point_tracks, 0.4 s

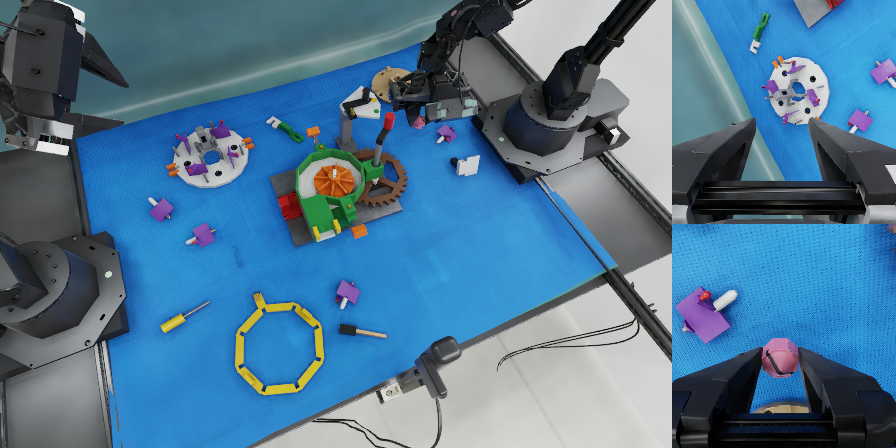R 178 -221 805, -2 46 89, -98 16 -10, 26. L -269 -149 462, 40 1 92, -17 98 6, 40. Camera 646, 2 -46 -89
0: (433.4, 74.4, 0.698)
1: (430.0, 118.7, 0.807)
2: (409.2, 121.6, 0.803)
10: (-3.8, 62.1, 0.352)
11: (113.0, 126.2, 0.464)
12: (119.5, 77.0, 0.460)

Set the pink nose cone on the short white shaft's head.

0: (432.1, 71.5, 0.694)
1: (422.4, 117.2, 0.801)
2: (413.3, 118.4, 0.799)
10: (-3.9, 62.0, 0.352)
11: (113.0, 126.3, 0.464)
12: (119.6, 76.7, 0.460)
